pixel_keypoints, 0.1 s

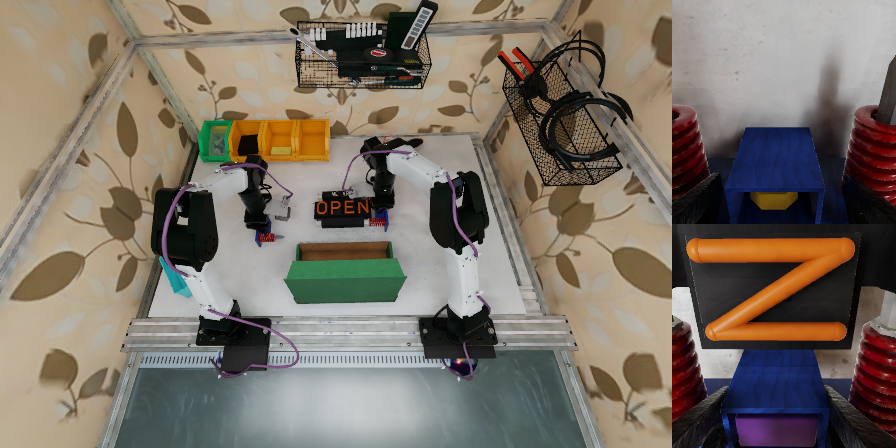R 140 -60 909, 2 48 88, 0 -88 48, 44. L -235 -7 915, 3 49 87, 2 87 -49, 64. Camera 840, -4 -48 -87

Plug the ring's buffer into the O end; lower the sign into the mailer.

R547440502542477513542470490 L420466503428514503430481503
